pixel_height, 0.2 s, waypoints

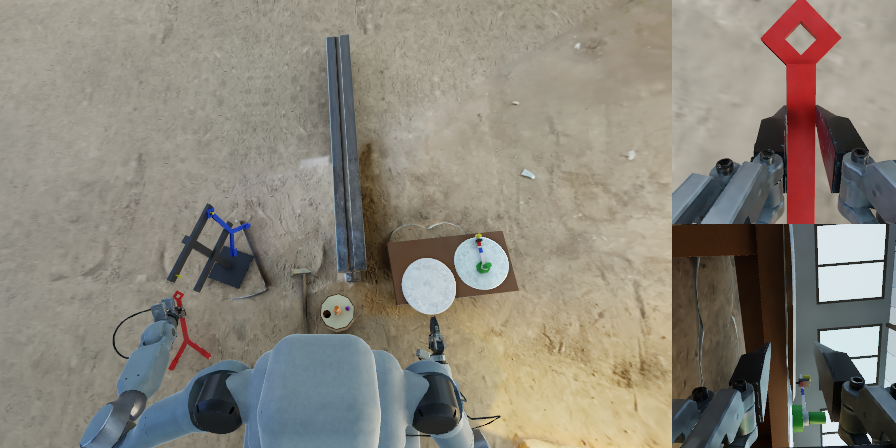R 366 1378 128, -5 -5 100, 6 -100 -5, 30. L -667 1441 186, -23 87 43, 95 9 31, 17. Camera 1516, -1 93 36, 100 1 0

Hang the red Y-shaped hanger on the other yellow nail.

R433320138500500500499 L184304108517489513483
